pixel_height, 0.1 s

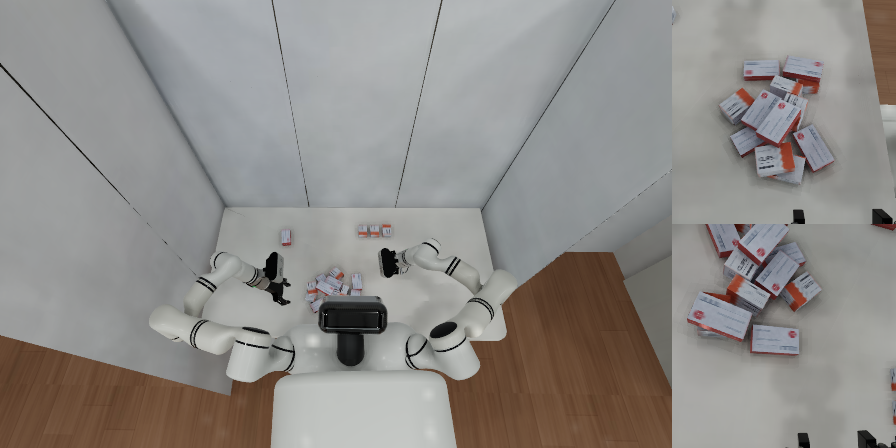R 170 1262 543, -26 93 27, -12 -31 94, 44. L -210 1239 424, 43 90 2, 5 0 -100, 59. Camera 1396, -2 87 50, 100 2 0

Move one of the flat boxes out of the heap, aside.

R388269141493514510502 L295288157500516511500
